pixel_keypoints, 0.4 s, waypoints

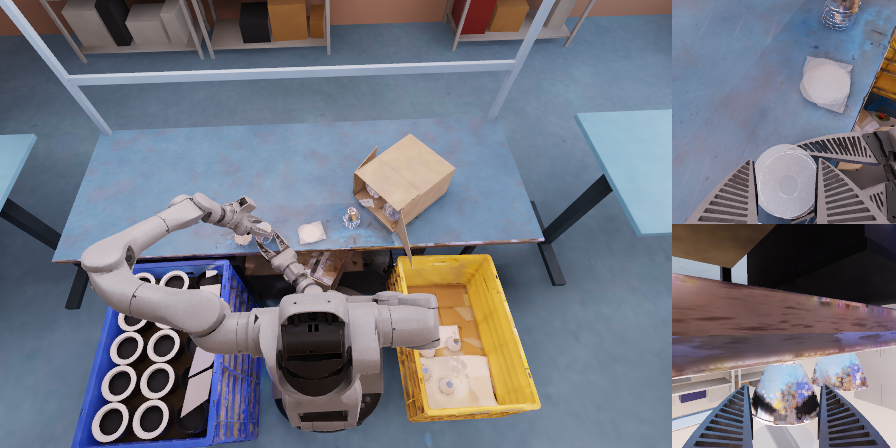R -286 58 1438, -62 -64 46, -78 53 -32, 68. L -291 14 1395, 42 19 89, 55 73 -42, 59. Camera 1318, 0 -50 -87

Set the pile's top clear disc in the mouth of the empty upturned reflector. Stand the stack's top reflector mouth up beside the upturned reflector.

R447552505439514503424530507 L407500508431518509424501505
